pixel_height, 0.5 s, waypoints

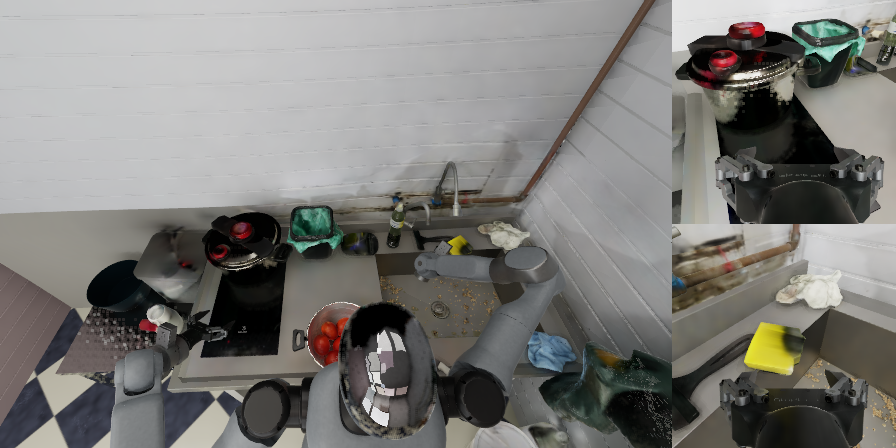R 490 1063 732, 62 58 52, 65 -2 -76, 90. L -411 925 411, 29 59 75, 94 -1 -35, 102. Camera 1114, -2 75 66, 100 3 0

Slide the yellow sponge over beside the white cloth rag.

R449252039503515497505
